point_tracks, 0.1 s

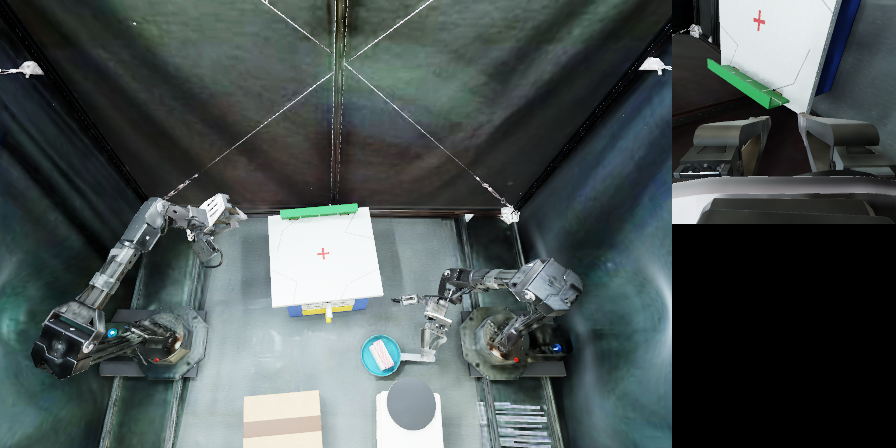R 233 343 1073, -42 89 -17, -4 -21 -98, 37. L -248 -9 1055, 64 15 76, -70 51 49, 23. Camera 1238, 2 -45 -90
0: (442.3, 312.8, 1.094)
1: (423.3, 354.5, 1.101)
2: (427.1, 356.8, 1.046)
10: (197.6, 212.7, 0.964)
11: (234.4, 224.9, 1.066)
12: (244.3, 216.1, 1.044)

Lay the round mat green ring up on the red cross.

0: (441.9, 319.1, 1.095)
1: (423.8, 361.6, 1.096)
2: (426.8, 362.8, 1.043)
10: (197.9, 209.8, 0.955)
11: (234.4, 222.6, 1.058)
12: (244.8, 213.8, 1.036)
